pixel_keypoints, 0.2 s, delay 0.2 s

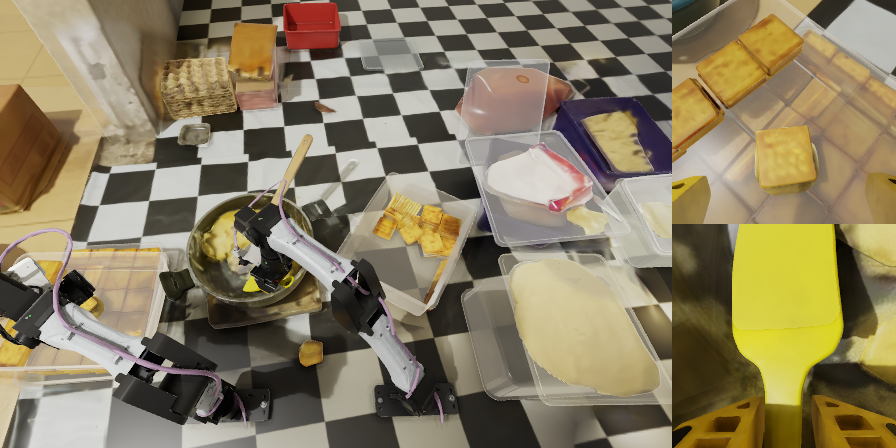R -160 156 905, -11 69 71, 46 -60 65, 24. L -604 157 757, -55 -4 84, 67 -61 41, 76. Camera 967, 1 -55 -83

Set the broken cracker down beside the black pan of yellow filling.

R443528429430587431447551458 L215628500246583502198633498
